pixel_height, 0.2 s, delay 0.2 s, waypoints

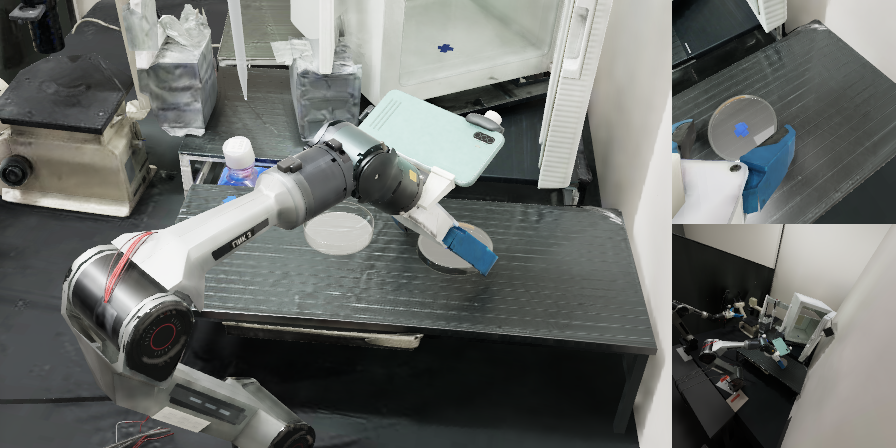R 142 680 827, 50 71 50, 71 -1 -70, 107. Camera 696, 0 62 79, 100 0 0

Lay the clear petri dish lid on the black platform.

R450242022501500500501
